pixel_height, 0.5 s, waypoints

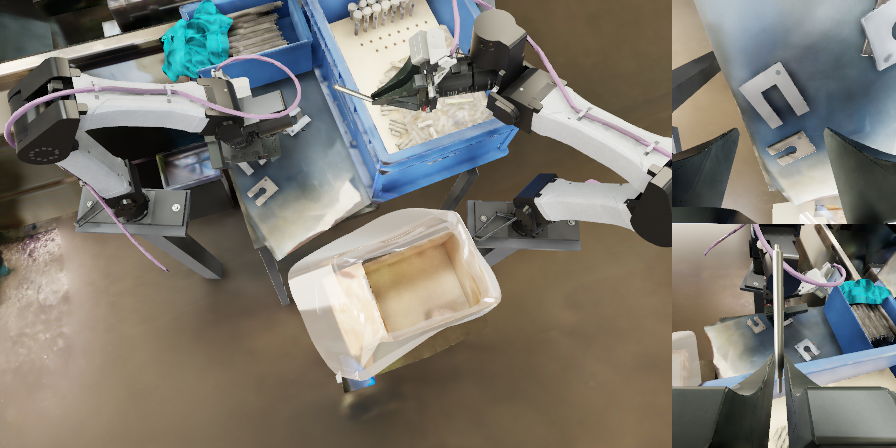R 66 773 425, -99 13 -10, -11 -11 99, 8. L -181 979 402, -5 96 29, 98 -1 19, 85. Camera 1024, 0 97 26, 100 0 0

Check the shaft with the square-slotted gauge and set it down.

R378098251500500500492 L249148041502449496501
